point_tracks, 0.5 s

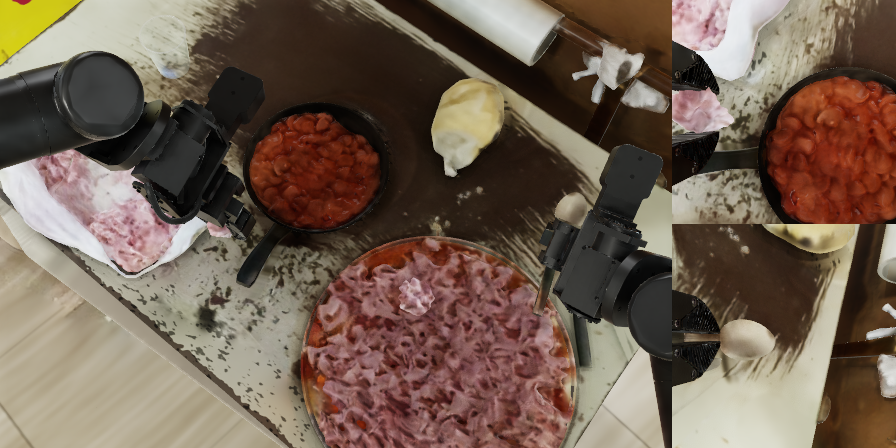R 304 16 898, 17 -13 98, 92 37 -12, 6. L -146 -4 886, 5 28 96, 89 42 -17, 34. Camera 913, 0 -37 -93
0: (579.4, 250.6, 0.781)
1: (553.8, 232.2, 0.900)
2: (572.6, 239.6, 0.897)
10: (203.7, 191.6, 0.771)
11: (243.4, 229.8, 0.882)
12: (208.3, 212.7, 0.891)

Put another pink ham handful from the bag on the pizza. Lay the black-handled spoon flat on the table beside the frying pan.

0: (563.4, 252.6, 0.770)
1: (547.5, 235.3, 0.887)
2: (560.6, 243.8, 0.885)
10: (317.0, 260.6, 0.753)
11: (331.7, 285.9, 0.866)
12: (318.8, 277.9, 0.870)
